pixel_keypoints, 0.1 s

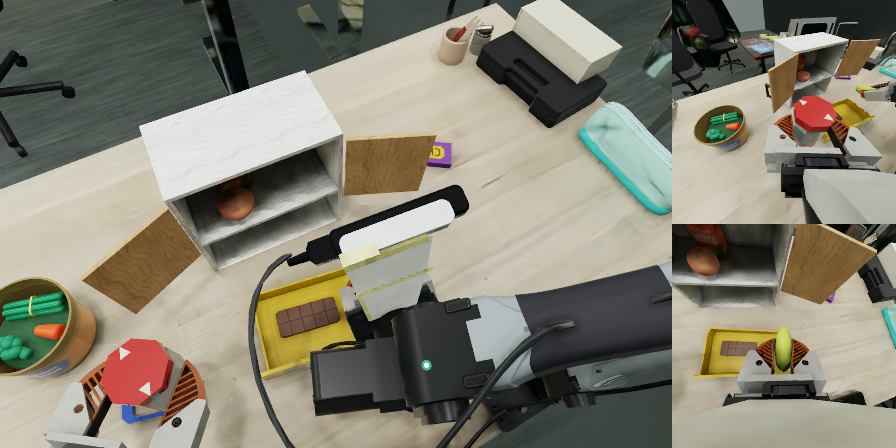R 61 70 565, -10 -37 93, 93 -36 -4, 33. L -204 169 468, 11 -69 72, 99 11 -5, 63. Camera 659, 0 -46 -89

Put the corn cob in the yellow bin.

R567667547535591535558580536 L265884500350729501292717499
